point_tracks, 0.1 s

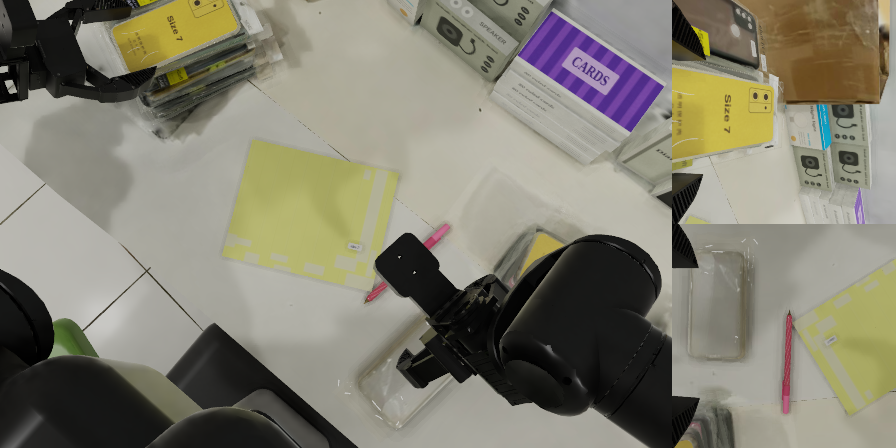R 123 120 848, -8 7 99, 71 -69 11, 94. L -248 -243 957, 83 -30 46, 41 90 -15, 88. Camera 1025, 0 -15 -99
0: (467.4, 334.5, 0.729)
1: (406.1, 360.7, 0.842)
2: (474.1, 291.9, 0.854)
10: (57.6, 58.0, 0.901)
11: (164.4, 76.0, 0.949)
12: (134.3, 5.6, 0.965)

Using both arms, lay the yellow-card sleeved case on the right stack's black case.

0: (467.5, 334.5, 0.729)
1: (406.1, 360.8, 0.842)
2: (474.0, 292.0, 0.854)
10: (54.8, 54.5, 0.893)
11: (163.5, 74.8, 0.940)
12: (131.4, -0.3, 0.957)
